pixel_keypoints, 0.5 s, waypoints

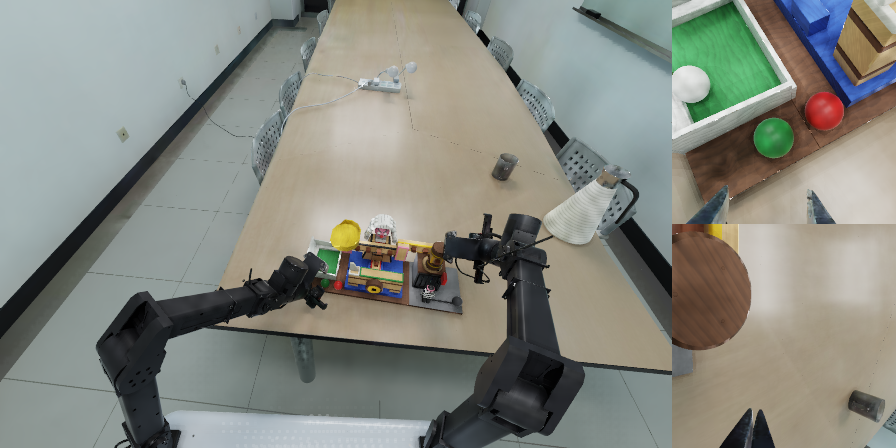R 352 54 793, -11 -9 99, 13 -99 -8, 0. L -61 181 859, 43 8 90, 76 51 -40, 38. Camera 820, 2 -67 -74

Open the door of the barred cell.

R662594524628569514633561515 L456599498487600498472583498
